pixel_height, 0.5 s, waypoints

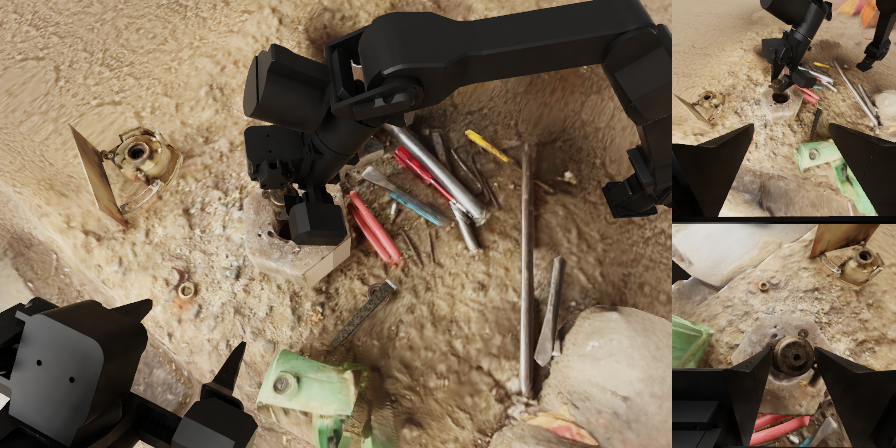R -72 450 238, -50 86 -9, -20 -2 98, 43. L -123 318 45, 29 67 69, 92 -1 -39, 86. Camera 592, -1 91 41, 100 1 0

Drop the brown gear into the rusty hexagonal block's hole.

R291207127499502495457 L187333274500500500500
